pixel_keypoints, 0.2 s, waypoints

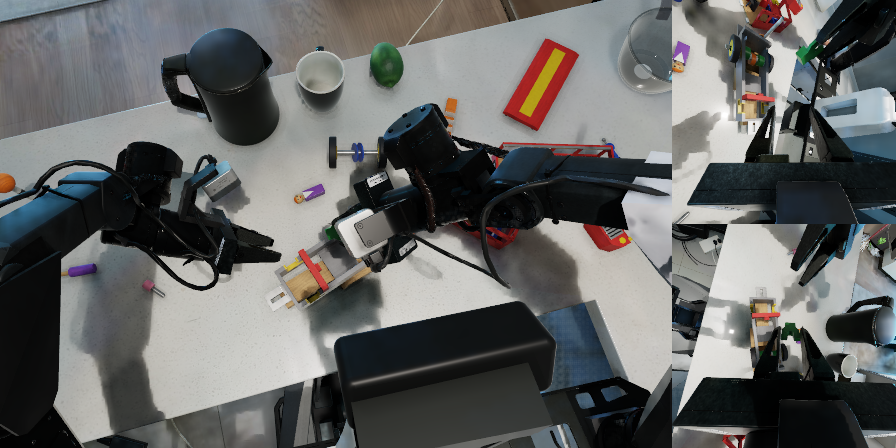R 13 7 595, -70 23 68, -39 -91 -10, 23. L -89 34 614, 86 19 48, 39 39 -84, 42. Camera 816, 0 -27 -96

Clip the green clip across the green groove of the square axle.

R589460469505505448499484447 L339508488438536467427516482
